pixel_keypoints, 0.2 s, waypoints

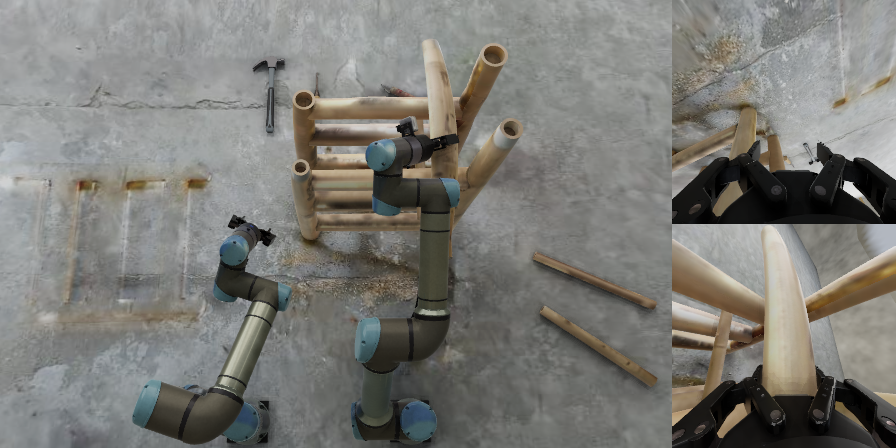R 313 -230 1712, 67 -21 71, 68 -19 -71, 77. L -259 3 1944, 7 -25 97, -89 -45 -5, 88. Camera 2158, 1 -31 -95

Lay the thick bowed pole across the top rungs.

R586386500601383492618375509 L413516500407491500435511500
